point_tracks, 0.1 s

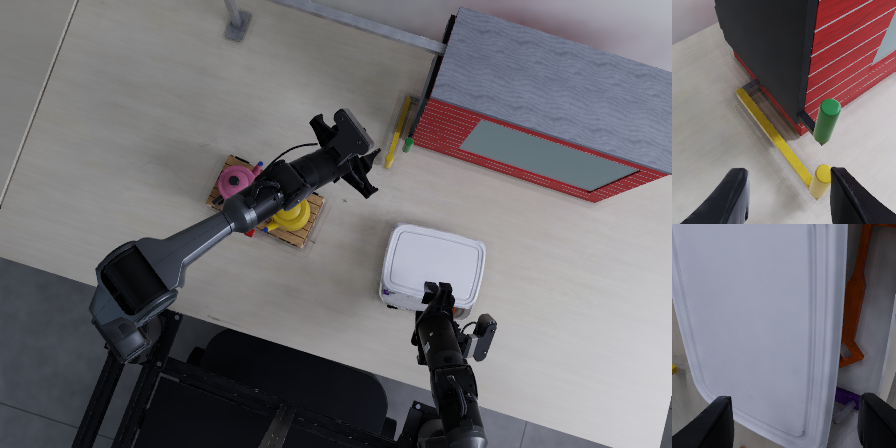R 167 142 1114, -5 -47 88, -19 87 45, 59. L 55 -141 1082, 62 -38 69, 59 80 -9, 40. Camera 1232, 0 -12 -99
0: (440.8, 344.6, 1.008)
1: (433.3, 284.3, 1.096)
2: (422.2, 319.6, 1.132)
10: (324.5, 165.6, 1.000)
11: (377.2, 157.8, 1.080)
12: (357.2, 131.1, 1.085)

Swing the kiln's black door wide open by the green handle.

0: (439.7, 343.6, 1.009)
1: (432.0, 284.0, 1.097)
2: (421.1, 318.8, 1.132)
10: (356.2, 165.7, 1.041)
11: (405.4, 160.0, 1.121)
12: (387.0, 134.5, 1.127)
